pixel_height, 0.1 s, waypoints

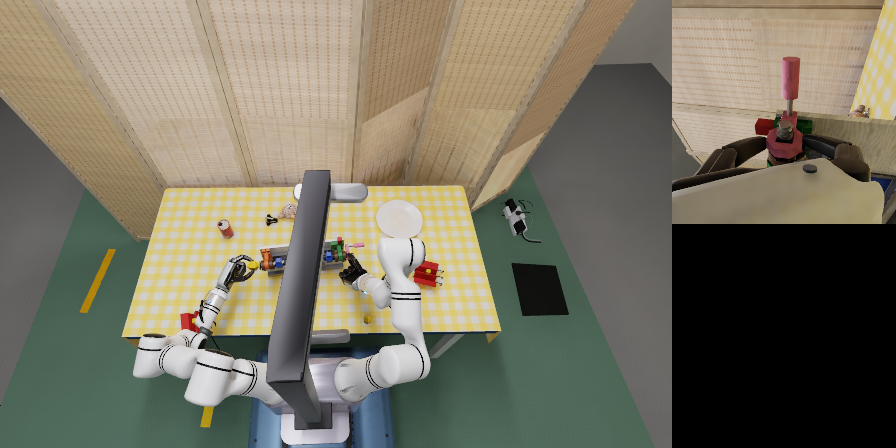R 56 1172 599, -37 -16 92, -2 99 17, 31, tips -7 74 133, -6 127 140, -14 89 85, -32 88 81, -51 93 79. L -286 1174 555, 95 -25 17, -19 -3 98, 25, tips 13 73 133, 16 121 140, 20 86 84, 37 87 77, 56 94 73. Camera 1365, 1 85 53, 100 -1 0

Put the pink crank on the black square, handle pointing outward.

R349256193500500500515t500496501i500503501m500500500 L253267192500500500475t500499500i500499500m500500500
